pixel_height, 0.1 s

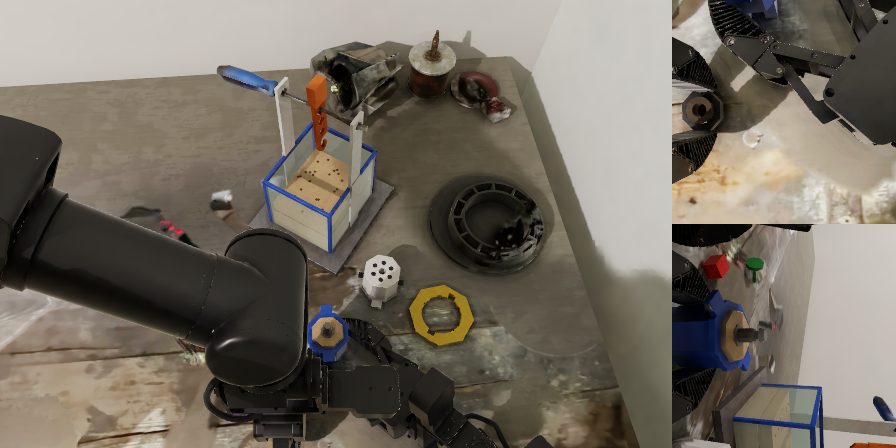R -11 743 242, -73 18 66, 67 0 74, 53. L -60 759 134, 1 100 1, 1 1 -100, 35. Camera 777, 0 86 50, 100 0 0

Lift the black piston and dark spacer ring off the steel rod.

R328341034500500500459 L291424014499500500465
